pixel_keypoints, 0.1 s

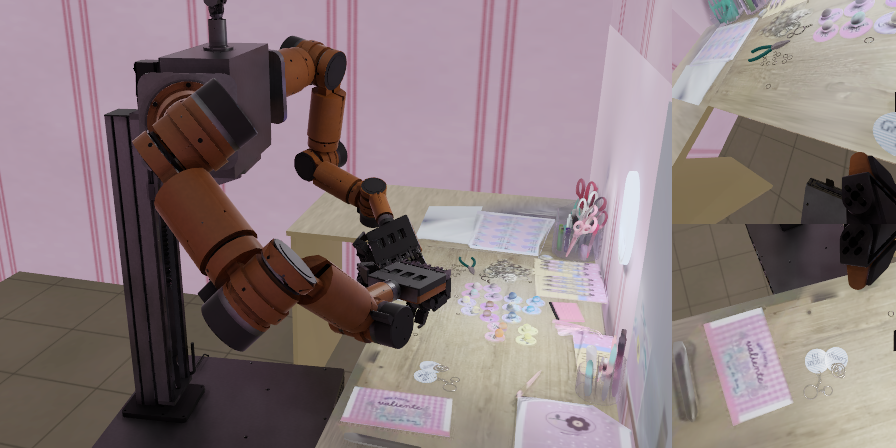R 143 209 1592, -14 86 50, -95 2 -30, 51, tips -96 -73 150, -103 -125 153, -79 -143 151, -37 -90 44, -19 -109 35. L 169 178 1959, 20 76 62, 70 33 -63, 51, tips -96 74 149, -103 121 141, -79 144 151, -37 91 43, -18 109 35. Base. Camera 856, 0 -94 -34

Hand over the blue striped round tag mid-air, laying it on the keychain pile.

R573572500576636499549639501t500500500i501501500m500501500r500500500l500500500 L553549500568602501551589499t500499501i501499500m500500500r500500500l500500500 B500500500
